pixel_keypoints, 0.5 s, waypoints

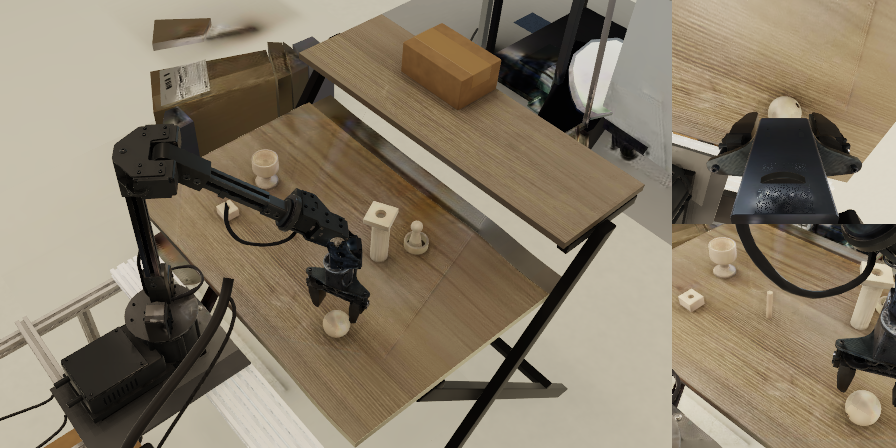R 2 120 1148, 1 68 74, 87 35 -33, 51. Camera 993, 0 -67 -74

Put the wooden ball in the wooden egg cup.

R501570523479628522522659522
